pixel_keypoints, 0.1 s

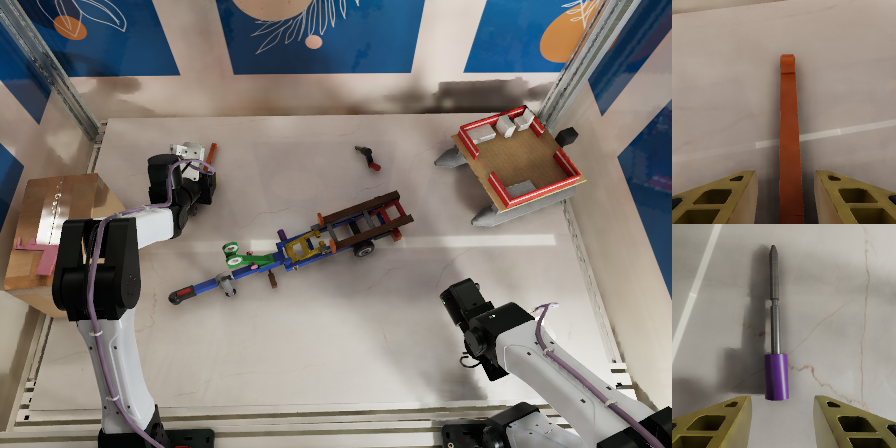R 310 234 862, 45 28 85, 33 83 -45, 31. L -313 -116 1069, 10 -46 88, 99 12 -5, 28. Camera 905, 0 -48 -88

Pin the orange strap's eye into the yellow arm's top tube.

R652681512655669511667702515 L350451507378422507361419506
